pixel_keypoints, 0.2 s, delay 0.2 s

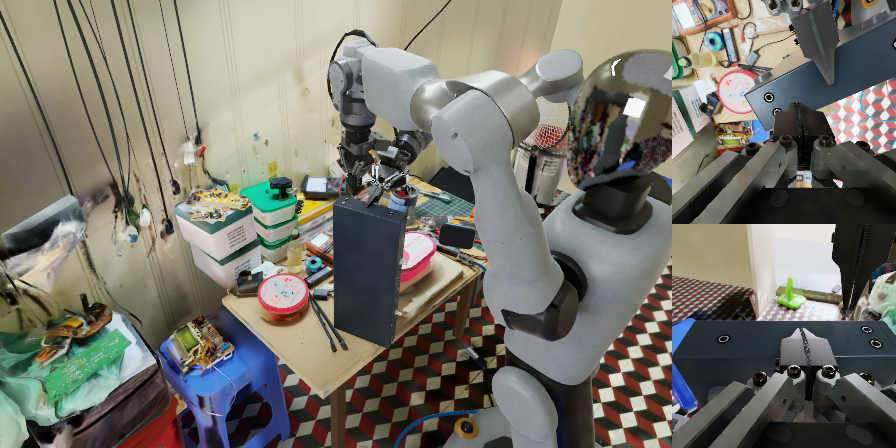R 74 -45 1082, -48 71 -52, -87 -31 39, 1. L 41 -72 1071, -1 75 66, 59 54 -60, 3. Camera 1023, 0 -81 -59

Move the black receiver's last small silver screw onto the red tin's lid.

R556428509539484511529479514 L498381513500449519496443515
